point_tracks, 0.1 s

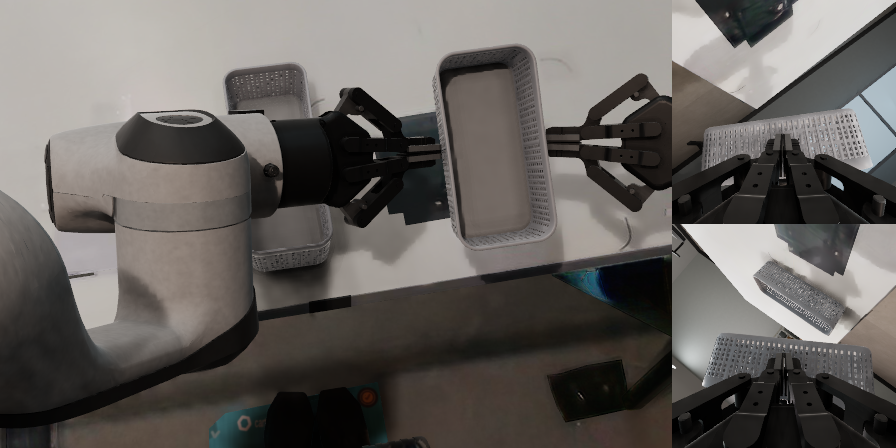R 210 -77 814, -93 -5 36, 1 99 15, 1. L 77 -66 806, 89 -11 45, -4 -99 -16, 1. Camera 863, 0 -47 -88
0: (699.8, 143.6, 0.771)
1: (561.0, 130.2, 0.813)
2: (560.3, 153.3, 0.816)
10: (301.6, 162.3, 0.752)
11: (419.0, 140.8, 0.805)
12: (419.5, 163.8, 0.808)

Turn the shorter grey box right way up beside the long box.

0: (667.2, 116.3, 0.767)
1: (531.2, 126.3, 0.822)
2: (533.3, 147.7, 0.820)
10: (325.5, 137.1, 0.754)
11: (436.6, 132.9, 0.815)
12: (437.9, 154.3, 0.814)
